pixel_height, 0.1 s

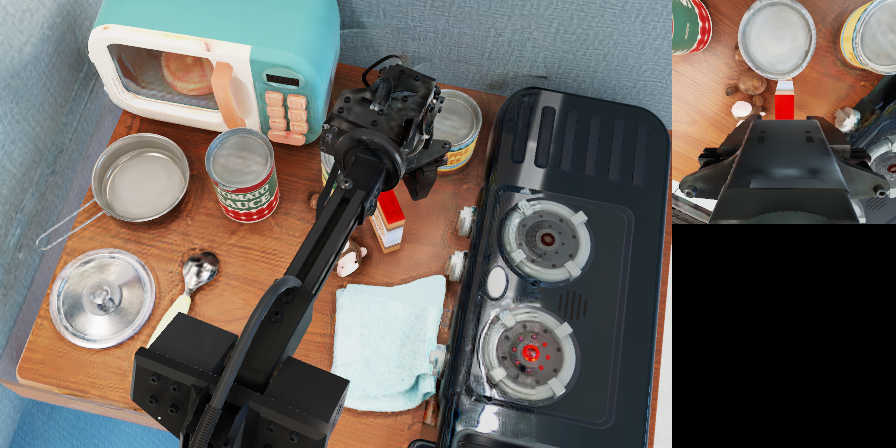R 48 677 326, -2 100 -1, 94 2 34, 36. Camera 773, 0 92 40, 100 0 0

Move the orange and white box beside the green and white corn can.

R393172134501500499515
